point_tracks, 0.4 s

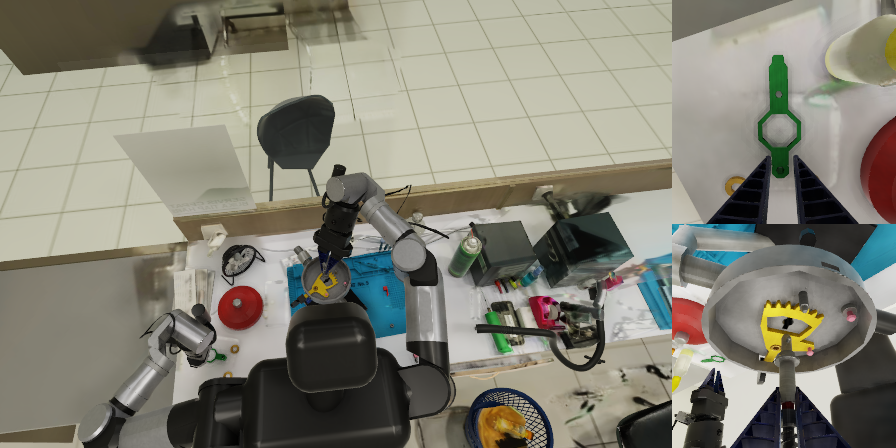R -32 137 1148, -23 81 54, 85 44 -28, 13. L -415 415 1231, -14 48 87, 16 -85 50, 21. Camera 1323, -2 -51 -86
0: (334.5, 237.9, 1.083)
1: (320.9, 266.5, 1.152)
2: (330.1, 271.6, 1.143)
10: (202.0, 343.9, 1.127)
11: (210.3, 345.1, 1.241)
12: (206.2, 358.0, 1.221)

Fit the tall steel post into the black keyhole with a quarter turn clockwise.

0: (334.5, 238.6, 1.086)
1: (322.8, 268.2, 1.154)
2: (328.4, 271.3, 1.148)
10: (202.1, 344.0, 1.127)
11: (210.3, 345.2, 1.241)
12: (206.2, 358.1, 1.221)
